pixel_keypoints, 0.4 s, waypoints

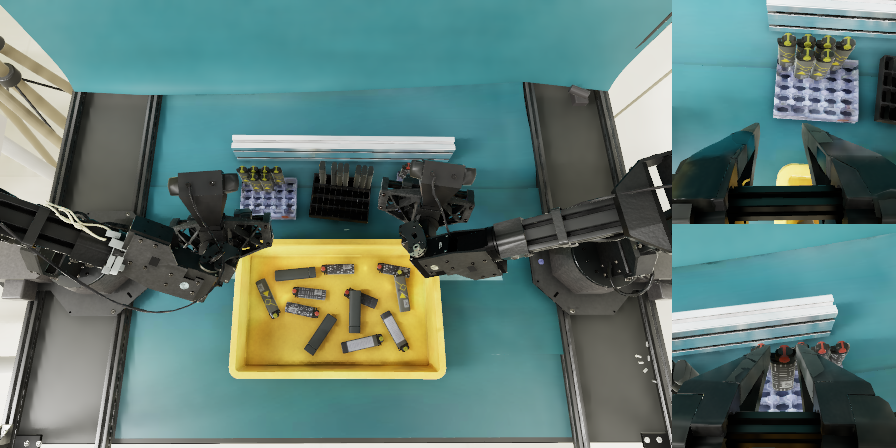R 162 -93 733, 14 -71 69, 99 15 -4, 19. L -181 -19 698, -6 -43 90, 100 -6 3, 31. Camera 806, 1 -29 -96

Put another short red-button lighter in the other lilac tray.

R590485525583410512596413513 L381534500411482500378485500
